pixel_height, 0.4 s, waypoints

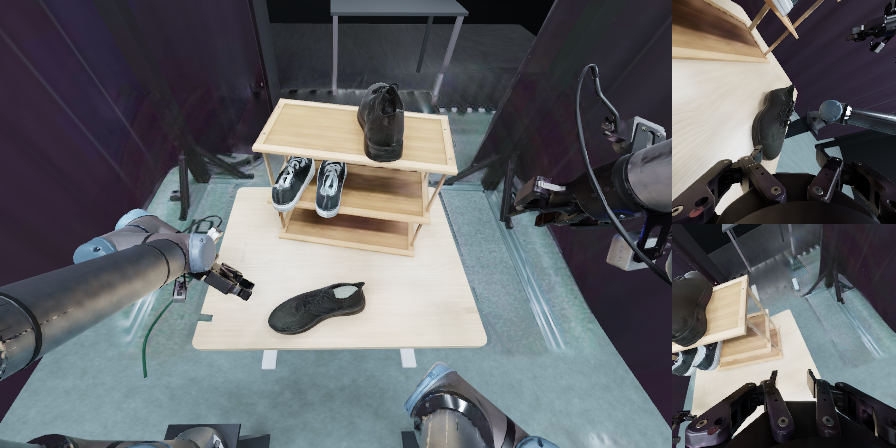R 347 355 294, -10 89 44, 93 24 -28, 48. L -208 618 256, 81 48 -33, 22 -78 -59, 85. Camera 746, 1 79 61, 100 -1 0

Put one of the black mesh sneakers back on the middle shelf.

R493226354477573551452 L205261259515462558501
